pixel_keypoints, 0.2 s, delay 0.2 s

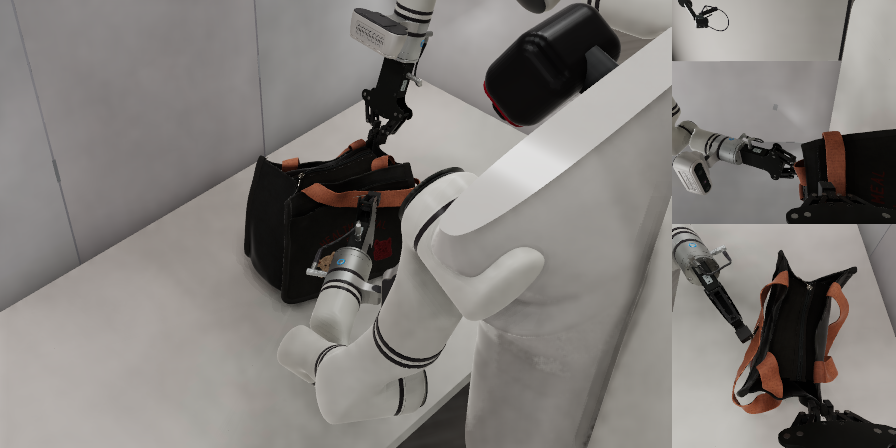R 68 -145 1468, -23 84 49, -67 -50 54, 12. L 57 -39 1377, 25 -66 71, 0 73 68, 1. Camera 1072, 0 -73 -68

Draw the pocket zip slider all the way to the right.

R561266500546372502537364497 L547523516566453514567442516
